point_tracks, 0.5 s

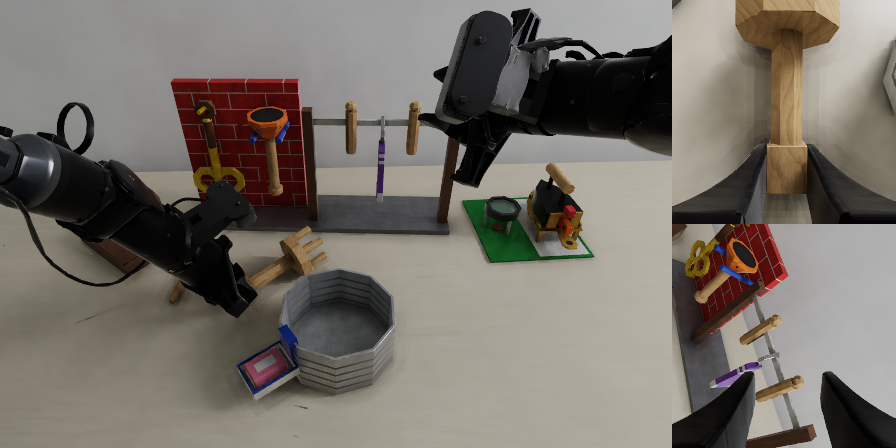R 109 -131 477, -54 -23 81, 34 -94 -4, 41. L -123 84 595, 42 49 76, 59 49 -64, 22. Camera 452, -2 -78 -62
0: (543.9, 100.0, 0.380)
1: (429.8, 126.3, 0.478)
2: (450.5, 70.9, 0.476)
10: (178.7, 247.1, 0.503)
11: (249.1, 298.2, 0.581)
12: (234.3, 279.5, 0.608)

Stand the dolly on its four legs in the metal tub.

0: (467.7, 142.5, 0.366)
1: (375.6, 182.3, 0.469)
2: (360.3, 125.4, 0.453)
10: (160.7, 208.4, 0.436)
11: (251.4, 257.6, 0.517)
12: (240.4, 254.6, 0.530)
